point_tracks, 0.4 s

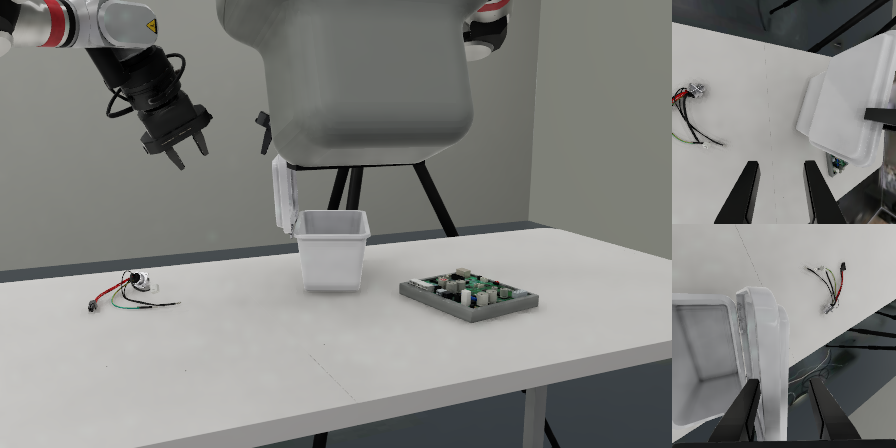R -108 -133 1280, -38 91 18, -93 -37 -9, 45. L -253 -119 1185, 28 67 69, 82 -54 20, 39. Camera 382, 0 -98 -20
0: (302.4, 93.4, 1.259)
1: (294.7, 159.8, 1.283)
2: (262.8, 146.9, 1.277)
10: (159.7, 101.2, 1.103)
11: (205.5, 147.0, 1.191)
12: (176.5, 164.7, 1.179)

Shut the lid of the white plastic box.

0: (297.6, 92.5, 1.257)
1: (291.5, 159.1, 1.282)
2: (259.6, 147.1, 1.277)
10: (159.6, 101.2, 1.103)
11: (205.4, 147.0, 1.191)
12: (176.3, 164.8, 1.179)
